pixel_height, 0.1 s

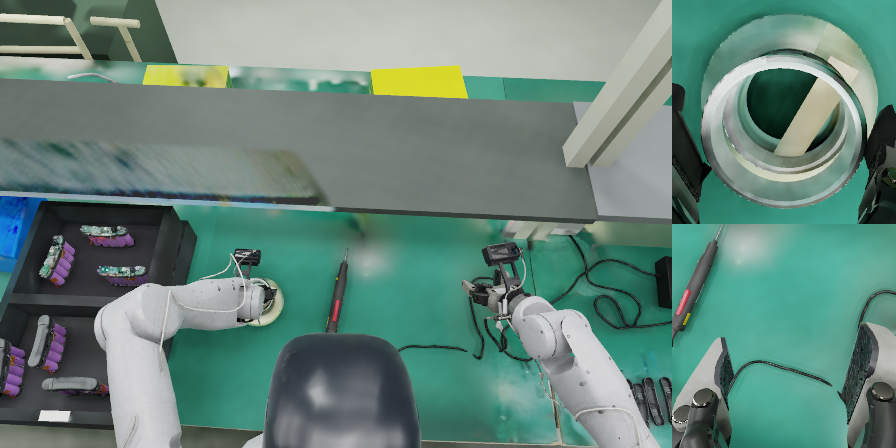R 325 1023 397, -28 69 67, 96 17 23, 72. L -219 1302 476, -2 90 44, 100 3 -3, 98. Camera 1376, 0 88 47, 100 0 0

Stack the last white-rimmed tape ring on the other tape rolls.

R480282353500500500501 L256291071500500500460
